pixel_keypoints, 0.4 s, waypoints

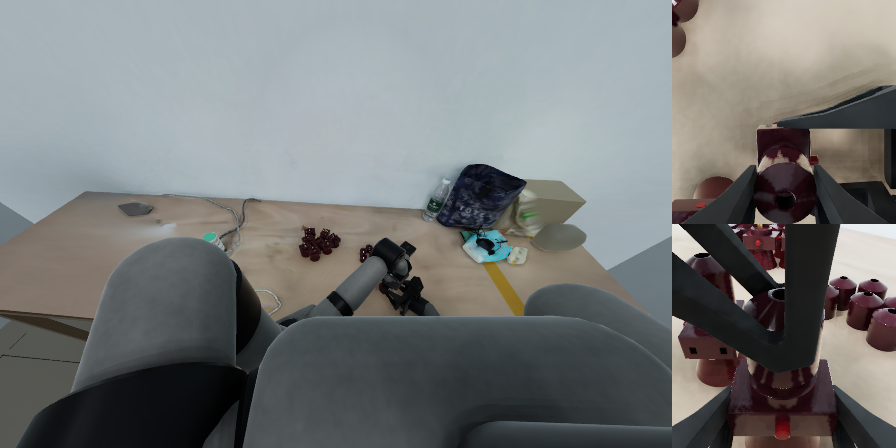R 188 221 710, -70 -37 60, 70 -51 50, 47. L 183 183 679, 26 46 85, 68 53 -50, 28. Base. Camera 702, 0 -69 -72

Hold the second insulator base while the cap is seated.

R584624499548601502557585495 L550563505557586502549574498 B500500500
